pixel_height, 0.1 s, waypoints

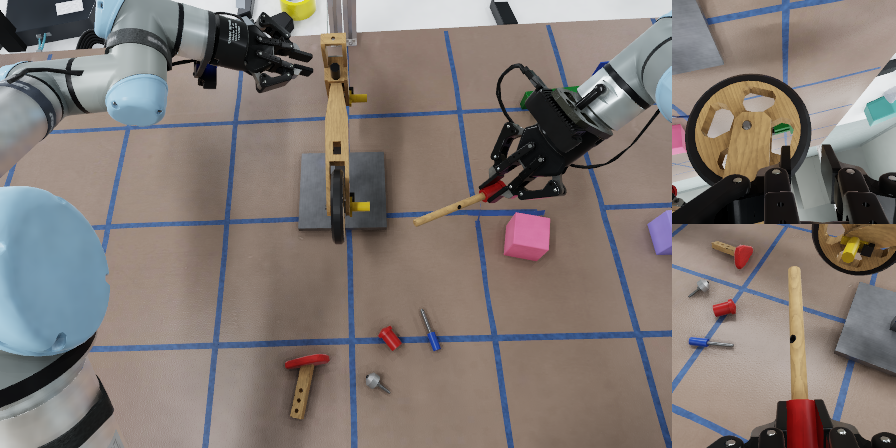R 209 630 332, -60 76 -25, -41 -2 91, 21. L -88 599 575, 83 54 16, -3 -24 97, 25. Camera 801, -5 91 41, 100 6 0

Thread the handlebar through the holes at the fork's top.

R484122233482517493479 L305064202500501501499
